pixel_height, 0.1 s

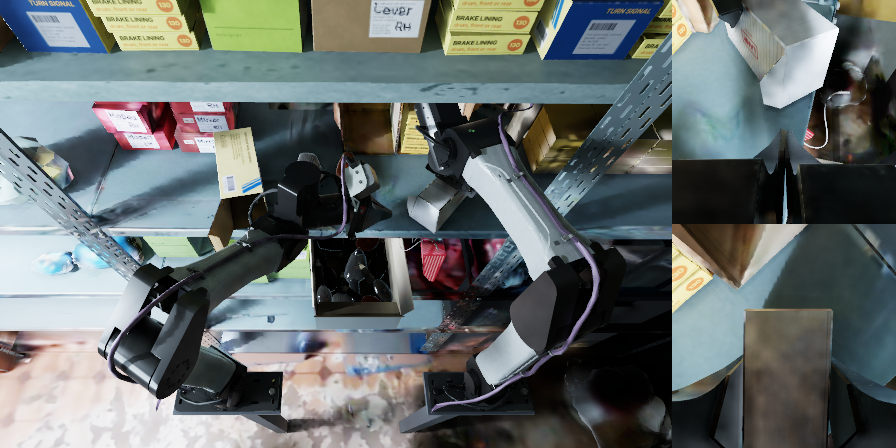R 256 623 494, 51 68 53, 73 -2 -68, 55. L 102 634 412, 96 13 24, 25 0 -97, 0. Camera 679, 1 85 52, 100 -1 0

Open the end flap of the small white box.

R458178056498492503460 L389214042500500500500
